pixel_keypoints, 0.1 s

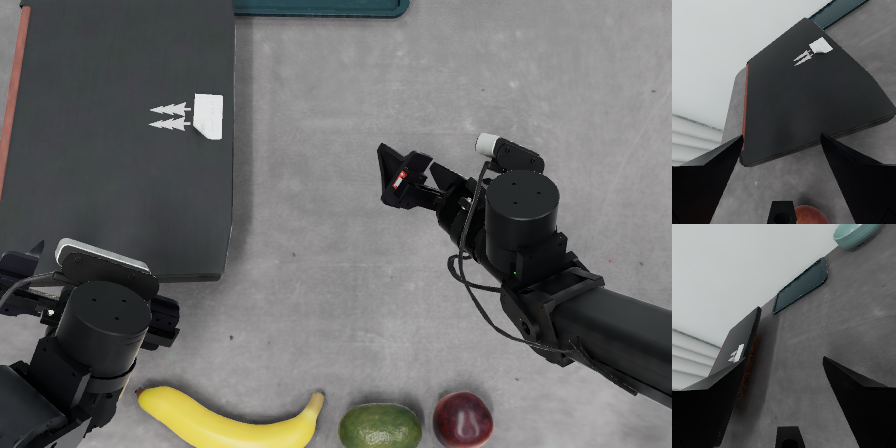R 83 -66 834, -50 -58 64, 70 16 70, 88. L -243 42 749, -22 -53 82, 84 33 43, 88. Camera 848, 1 -42 -91

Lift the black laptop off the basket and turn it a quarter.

R620467516518364513575407517 L249666495303584501201518495
